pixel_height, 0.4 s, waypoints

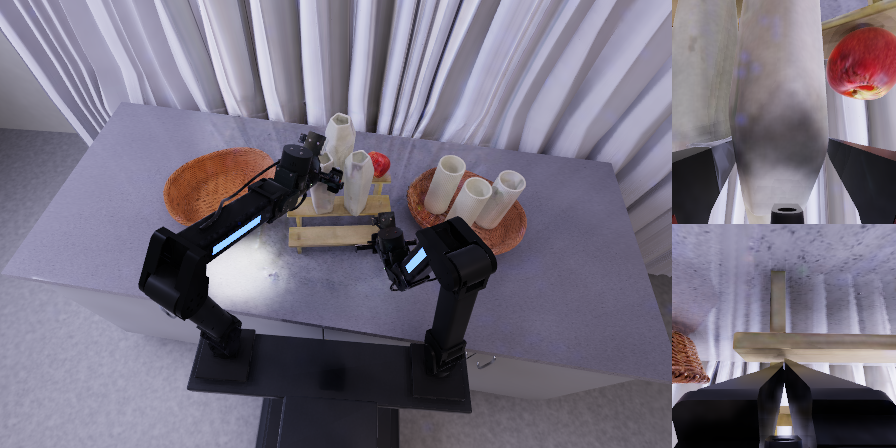R 148 924 539, -9 57 82, -99 0 -11, 0. L -19 701 610, 39 48 79, -90 0 44, 76. Camera 990, 2 85 53, 100 -2 0

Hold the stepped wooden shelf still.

R381243043488499496500 L323166287499501500503
